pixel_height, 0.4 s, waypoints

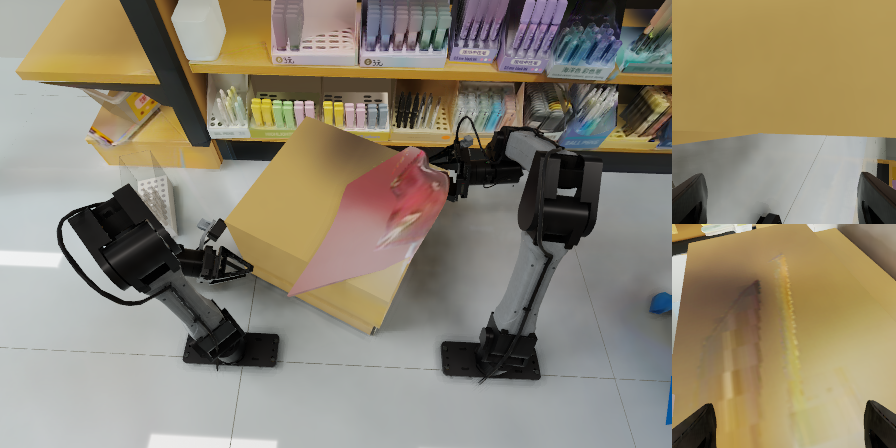R 208 701 534, -98 18 7, 16 97 -19, 72. L -206 765 326, 91 42 3, 42 -88 -23, 73. Camera 857, 0 87 50, 100 0 0

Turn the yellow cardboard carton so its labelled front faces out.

R425173158511498501501 L245269113493498489499
